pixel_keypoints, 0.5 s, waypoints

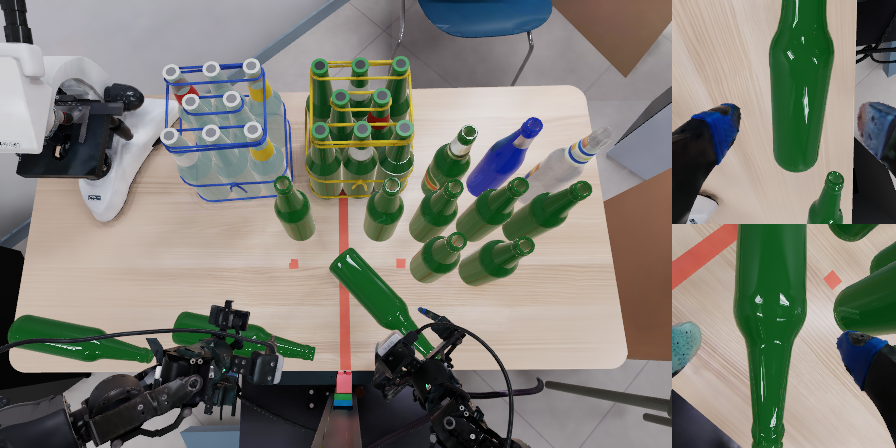R 115 188 765, -27 -45 85, 69 -71 -15, 92. L -167 205 724, 9 10 99, -17 98 -8, 74. Camera 873, -2 -25 -97

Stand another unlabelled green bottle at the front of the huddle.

R596734500541690501588624499 L375708535393728529404643530
